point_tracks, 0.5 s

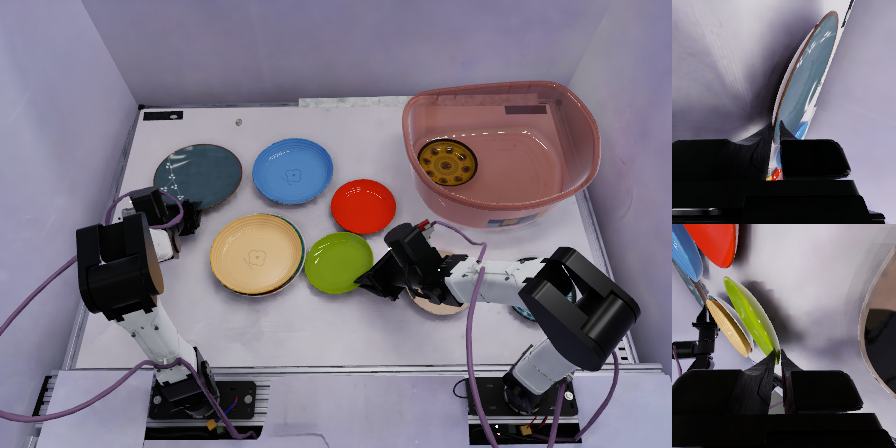R 56 118 1000, -49 2 87, 57 76 30, 7. L -334 -42 1121, -7 -37 93, -8 -92 -38, 9. Camera 961, -3 -51 -86
0: (396.4, 285.0, 0.896)
1: (358.8, 275.0, 0.996)
2: (365.9, 284.4, 1.004)
10: (184.2, 225.2, 1.010)
11: (194.6, 200.5, 1.115)
12: (196.9, 212.1, 1.126)

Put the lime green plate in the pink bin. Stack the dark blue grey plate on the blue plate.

0: (457.0, 258.5, 0.787)
1: (400.5, 246.3, 0.873)
2: (405.2, 253.4, 0.883)
10: (187.8, 196.1, 0.927)
11: (205.4, 167.4, 1.026)
12: (206.9, 175.8, 1.036)
